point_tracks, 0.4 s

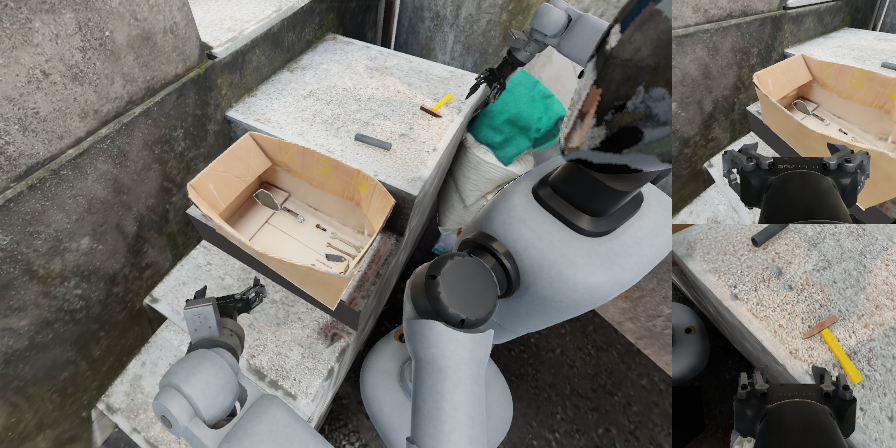R 463 -410 1103, -42 49 76, -23 -87 43, 65. L -223 121 686, -19 -32 93, 98 -17 14, 102. Camera 988, -1 -57 -82
0: (499.8, 74.9, 1.012)
1: (476.5, 113.3, 1.085)
2: (466.4, 95.7, 1.121)
10: (223.7, 313.3, 0.575)
11: (260.0, 275.2, 0.694)
12: (201.6, 286.4, 0.677)

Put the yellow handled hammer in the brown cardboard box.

0: (471.5, 61.2, 1.043)
1: (460.5, 100.1, 1.124)
2: (447.7, 89.0, 1.153)
